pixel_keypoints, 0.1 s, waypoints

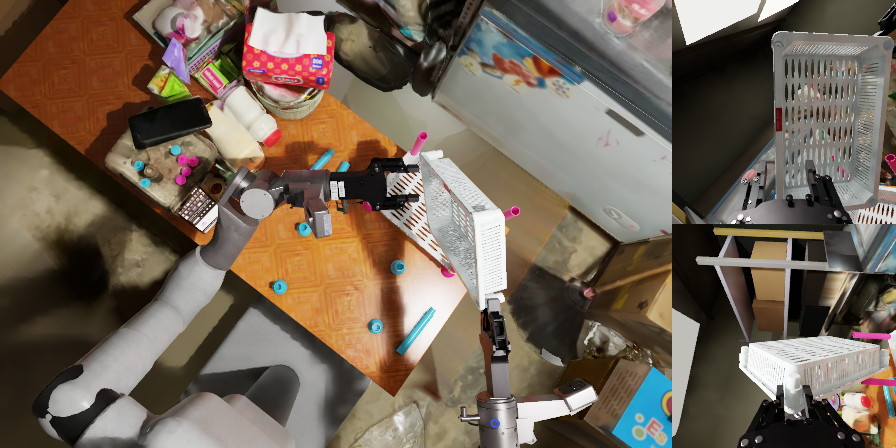R 243 127 735, -6 -99 8, 4 8 100, 21. L 127 -68 793, 99 -2 -11, 7 88 46, 46. Camera 1150, 0 -14 -99

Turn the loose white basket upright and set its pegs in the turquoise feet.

R660737501655621515652620486 L511441482582468480583410473
